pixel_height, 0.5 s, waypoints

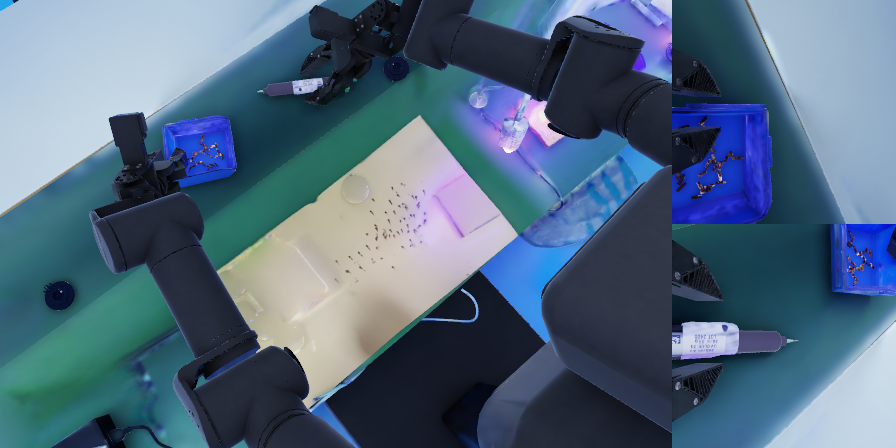R -58 931 519, -64 76 -8, -14 0 99, 58. L -319 906 353, -9 77 64, 99 0 14, 30. Camera 959, 0 97 24, 100 0 0

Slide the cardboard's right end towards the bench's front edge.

R312078052500500500499 L167156075500500500501
